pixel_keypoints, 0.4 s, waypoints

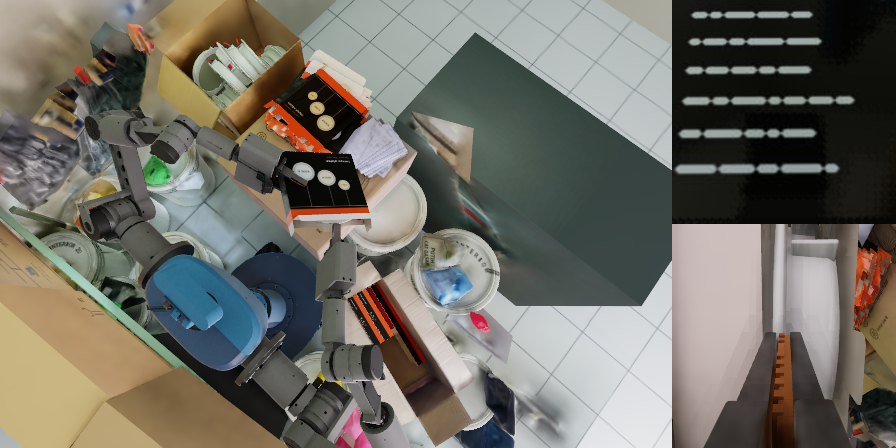R 1 12 823, 3 -86 50, -35 46 82, 0. L -88 -86 856, 88 47 9, -35 49 80, 41. Camera 1113, 1 -22 -98

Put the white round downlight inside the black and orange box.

R498575506501499506498505506 L418409499461455493466438505
